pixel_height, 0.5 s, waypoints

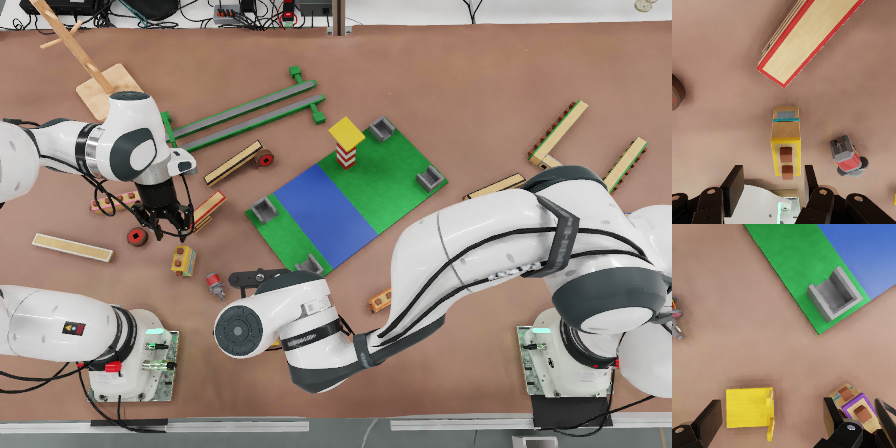R -149 914 125, 1 98 20, 99 -3 10, 87. L -411 920 317, -4 87 -49, 100 0 -8, 53. Camera 1036, -1 94 35, 100 1 0

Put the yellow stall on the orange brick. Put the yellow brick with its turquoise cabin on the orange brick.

R263340092506499503501 L176244096500498500501
